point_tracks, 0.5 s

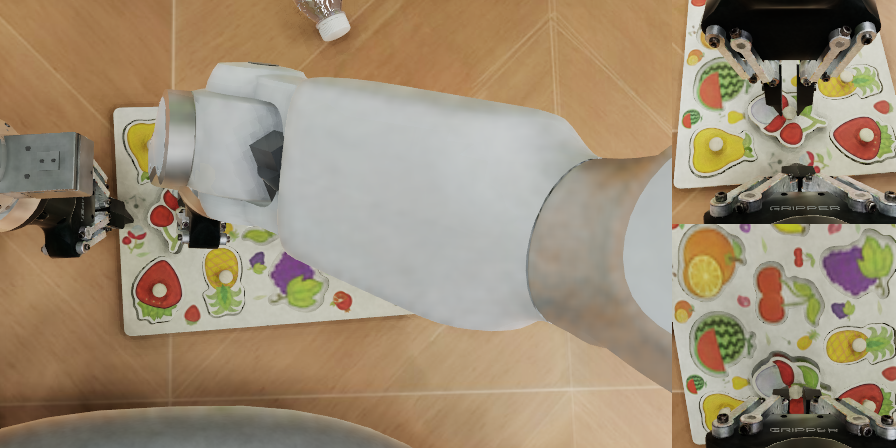R -140 -10 816, -31 15 94, 0 99 -16, 12. L -194 -4 817, 26 14 96, 1 99 -15, 0. Camera 846, 18 -15 -97
0: (207.8, 188.8, 0.704)
1: (186.6, 196.4, 0.819)
2: (185.8, 230.0, 0.814)
10: (55.5, 198.3, 0.702)
11: (127.8, 230.5, 0.815)
12: (128.2, 209.3, 0.818)

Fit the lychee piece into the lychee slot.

0: (213.5, 188.8, 0.710)
1: (191.6, 198.1, 0.825)
2: (190.8, 227.4, 0.820)
10: (53.5, 201.4, 0.704)
11: (124.7, 233.9, 0.817)
12: (125.2, 212.8, 0.820)
